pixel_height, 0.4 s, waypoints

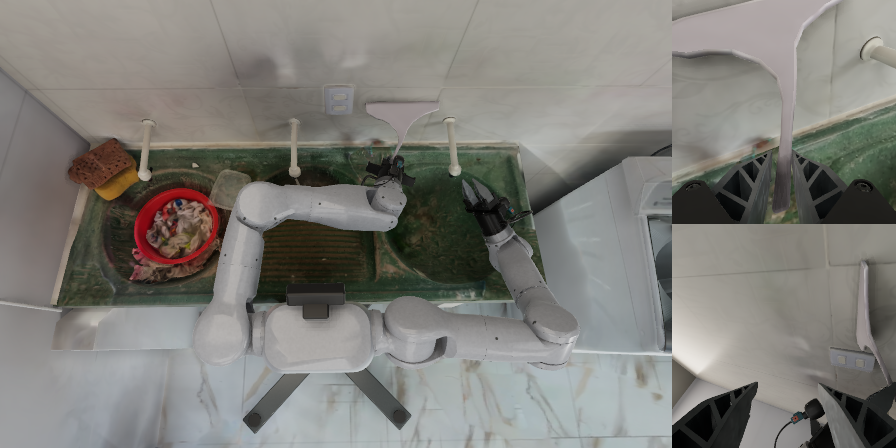R 367 917 423, -56 -44 70, -26 90 36, 41. L 176 1004 538, 17 51 84, 95 15 -28, 13. Camera 1205, 1 95 32, 100 -1 0

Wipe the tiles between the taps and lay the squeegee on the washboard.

R469183288500500500501 L388172126490499502487
